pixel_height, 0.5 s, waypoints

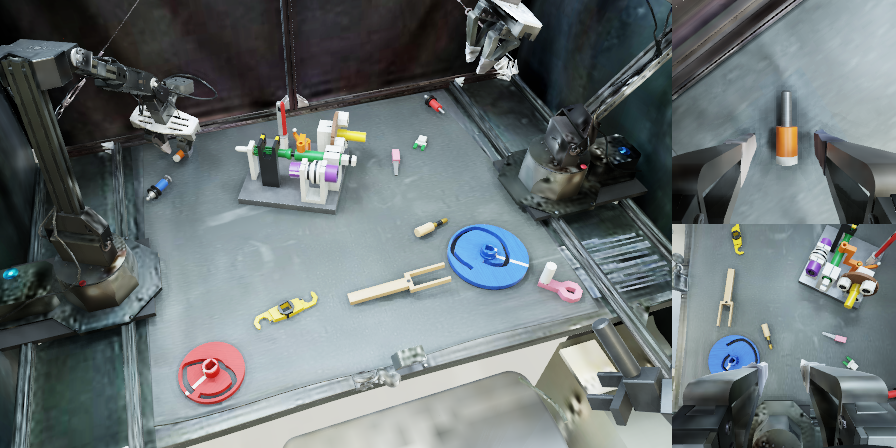R 235 514 832, -36 93 -12, -29 0 96, 28. L -370 843 988, 8 97 24, 95 0 -32, 42. Camera 864, 0 74 67, 100 0 0

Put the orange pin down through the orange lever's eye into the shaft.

R477061350500500500501 L178153018498500500458
